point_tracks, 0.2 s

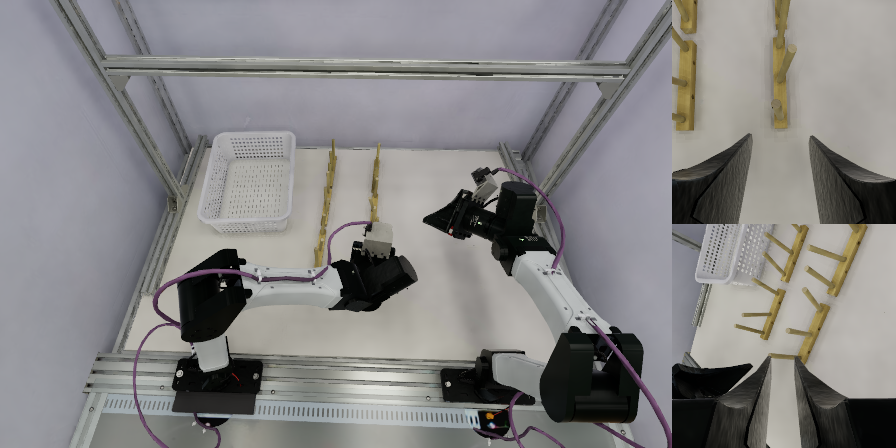R 220 -11 863, -64 -36 68, 69 13 71, 16. L 81 98 903, 13 -41 90, 99 15 -7, 44. Camera 928, -1 -56 -83
0: (476.9, 239.2, 0.781)
1: (426.7, 218.2, 0.850)
2: (434.5, 220.4, 0.876)
10: (366.6, 292.9, 0.794)
11: (382.5, 266.4, 0.900)
12: (356.3, 262.2, 0.905)

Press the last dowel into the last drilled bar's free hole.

0: (476.9, 239.2, 0.781)
1: (426.7, 218.3, 0.851)
2: (434.5, 220.4, 0.876)
10: (347.0, 280.2, 0.750)
11: (366.2, 251.2, 0.853)
12: (338.4, 247.6, 0.858)
